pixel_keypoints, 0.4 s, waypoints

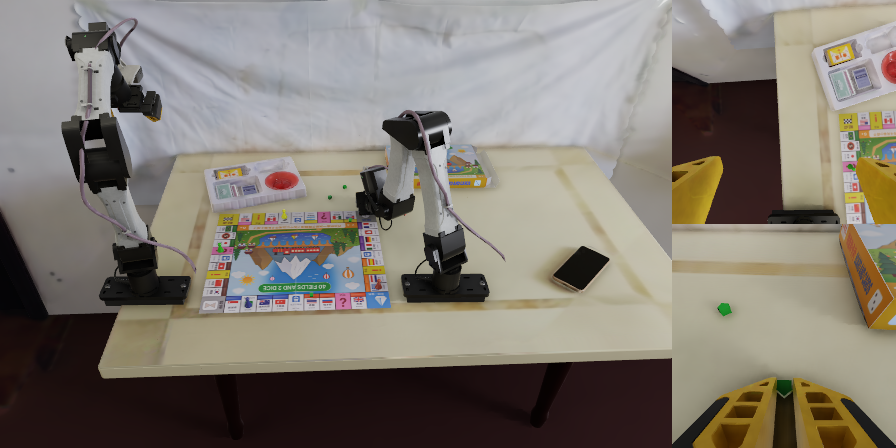R 98 -70 1574, -10 -14 99, 99 -7 9, 10. L -486 -256 1295, 1 39 92, 100 1 -1, 94. Camera 923, 0 -79 -61

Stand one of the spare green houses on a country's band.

R542449477529448479537447479 L279293500
